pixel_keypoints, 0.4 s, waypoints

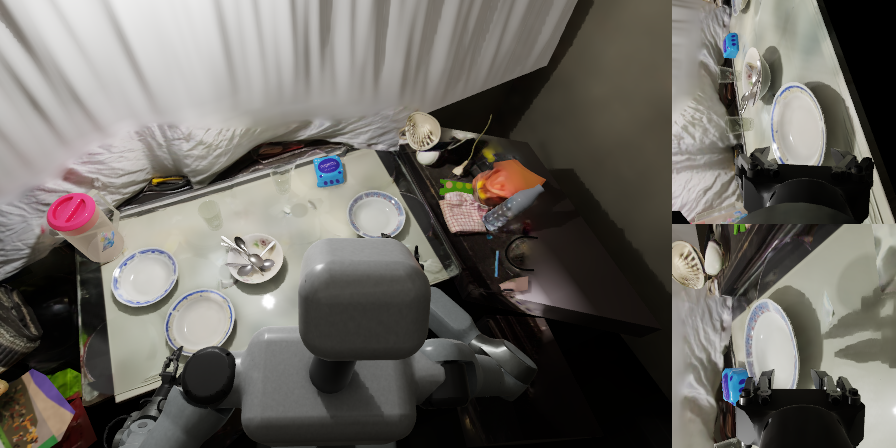R 173 62 1487, -13 -40 91, 6 91 41, 54. L -458 404 1203, 3 -41 91, -5 91 42, 88. Camera 1372, 3 -51 -86

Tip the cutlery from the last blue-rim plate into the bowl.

R559544463549500460549540471 L332748500350723502346678498
